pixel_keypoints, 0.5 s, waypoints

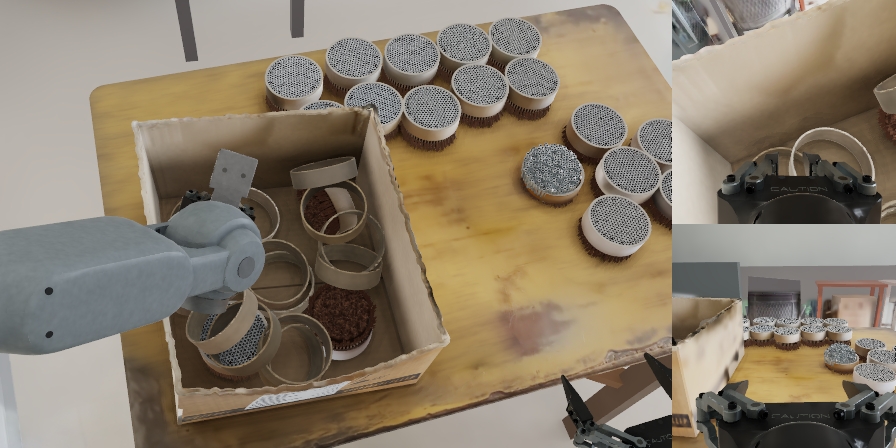R 293 154 753, -27 -66 70, 96 -20 18, 101. L -163 -31 957, -14 -19 97, 94 27 19, 27. Camera 870, 6 -51 -86

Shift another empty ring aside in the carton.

L360461377404479390375436402
